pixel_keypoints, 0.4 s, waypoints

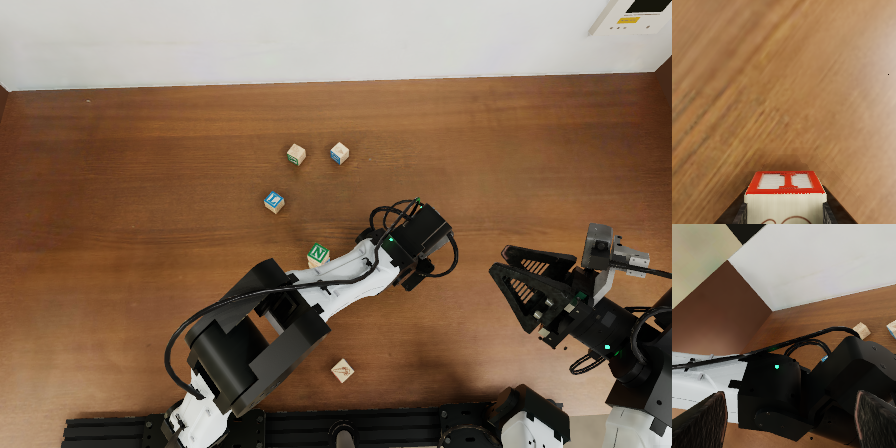R 207 48 485, -76 -56 34, 56 -30 77, 60. L 145 70 797, 31 9 95, 64 71 -28, 30. Camera 787, 1 -37 -93

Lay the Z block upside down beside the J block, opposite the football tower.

R766655499661580495677541502 L562552500580564501565541499
